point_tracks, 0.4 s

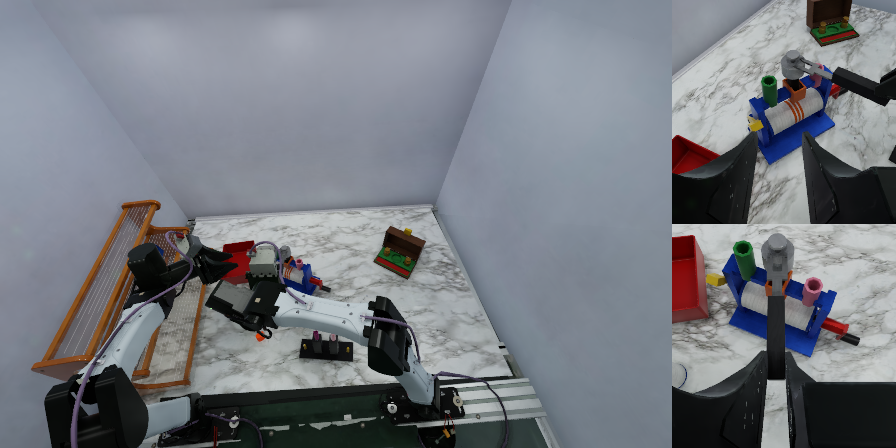R -168 156 747, 4 -41 91, 100 -4 -6, 15. L -302 103 768, 82 -38 44, 57 60 -56, 35. Camera 879, -2 -68 -74
0: (264.1, 309.9, 0.638)
1: (270.0, 279.8, 0.748)
2: (282.3, 279.5, 0.746)
10: (186.8, 279.1, 0.715)
11: (234.5, 266.3, 0.752)
12: (227.8, 253.5, 0.783)

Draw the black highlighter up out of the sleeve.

0: (262.9, 303.2, 0.650)
1: (272.5, 274.4, 0.759)
2: (279.4, 274.5, 0.758)
10: (186.8, 279.0, 0.715)
11: (234.5, 266.3, 0.752)
12: (227.7, 253.3, 0.783)
